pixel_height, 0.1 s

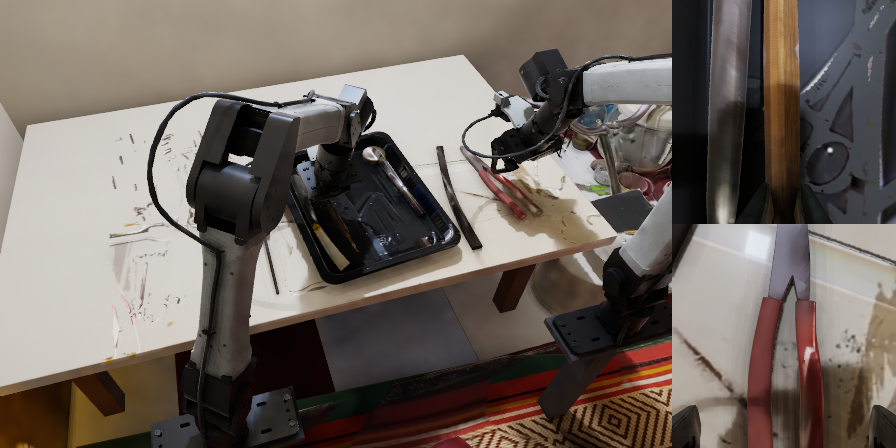R 336 663 755, -17 93 33, 88 -1 48, 73. L -28 680 685, -14 94 32, 91 -1 42, 12. Camera 743, -1 75 67, 100 1 0

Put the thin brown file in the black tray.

R507179036495500498501 L323204042498500501488
